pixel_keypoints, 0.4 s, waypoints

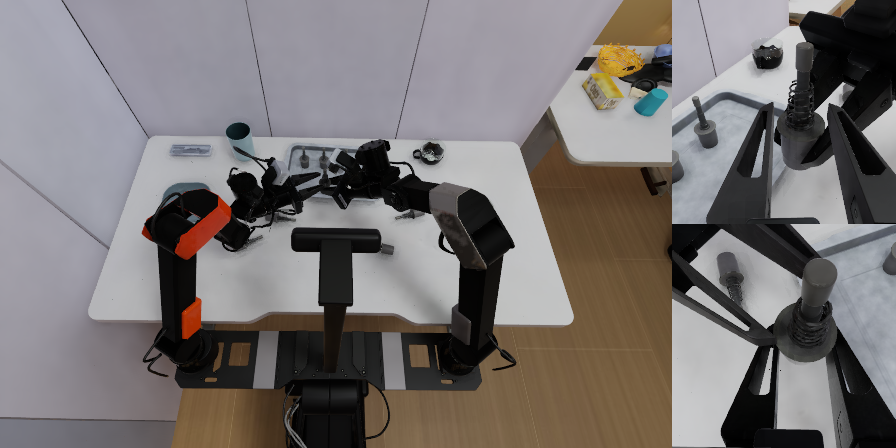R -28 -96 903, -77 -6 63, 43 -78 45, 25. L -41 -106 873, 91 -36 22, 42 80 -44, 31. Camera 873, 2 -49 -87

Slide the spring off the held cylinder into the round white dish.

R528443500486452503492436497 L443458507491441513487428501
